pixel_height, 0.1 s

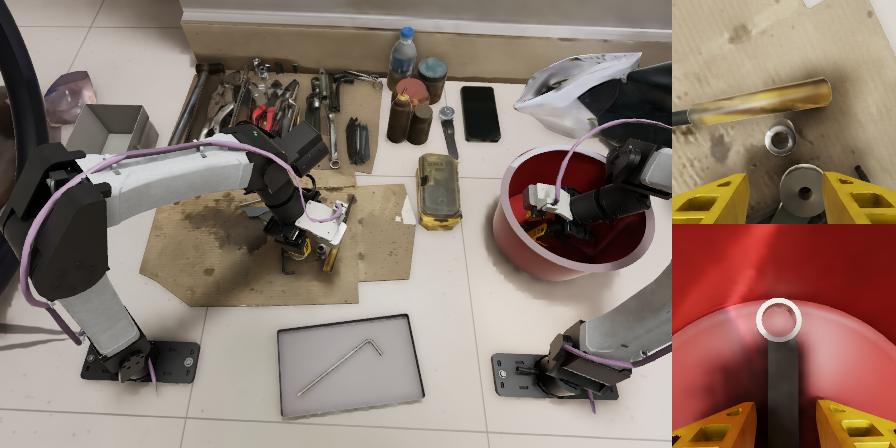R 379 695 349, -52 85 13, 14 -6 99, 31. L -63 653 306, 30 94 -15, -43 -1 -90, 37. Camera 722, -2 89 46, 100 2 0

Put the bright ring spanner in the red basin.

R534225029500500500501 L316245043500495500499
